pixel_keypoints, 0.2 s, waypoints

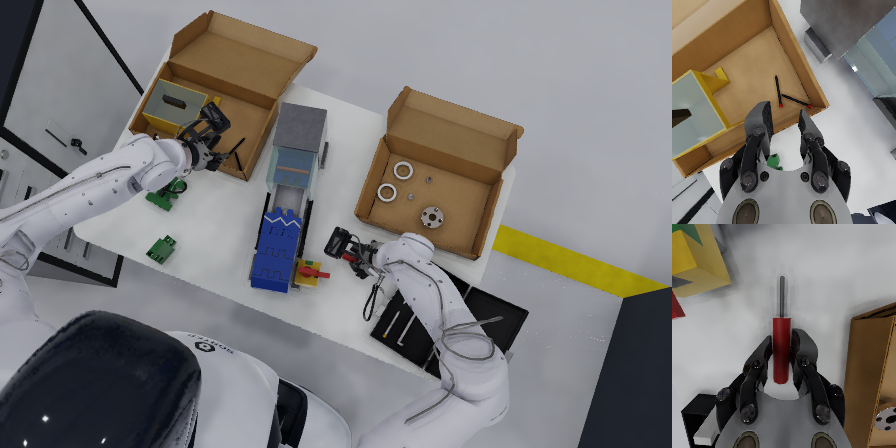R 50 87 1320, -43 3 90, 44 -87 23, 24. L -278 -178 1301, 43 -23 87, 65 75 -12, 35. Camera 1321, 1 -25 -97

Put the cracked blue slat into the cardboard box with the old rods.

R544557503517561504522546502 L359422449395453460391391451
